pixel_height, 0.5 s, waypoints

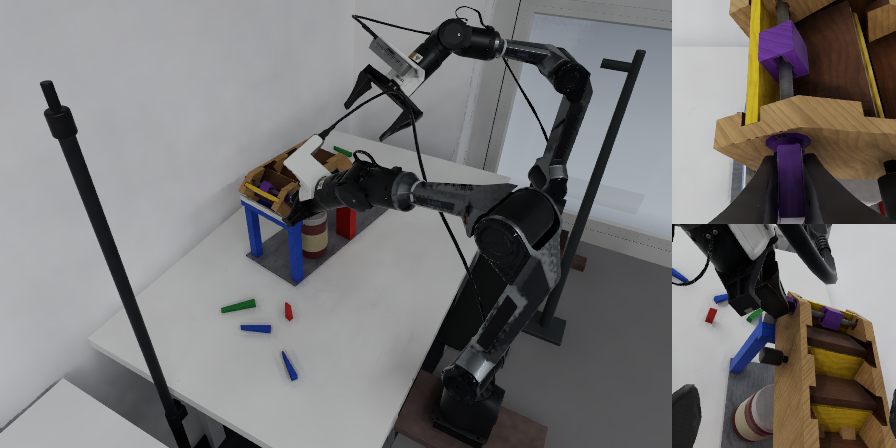R 62 422 845, -70 56 -43, -70 -43 58, 88. L -76 551 748, -51 61 61, 61 -24 76, 10. Camera 775, 0 63 78, 100 0 0

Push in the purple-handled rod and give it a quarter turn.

R368119353500500500501 L293202224481500520490
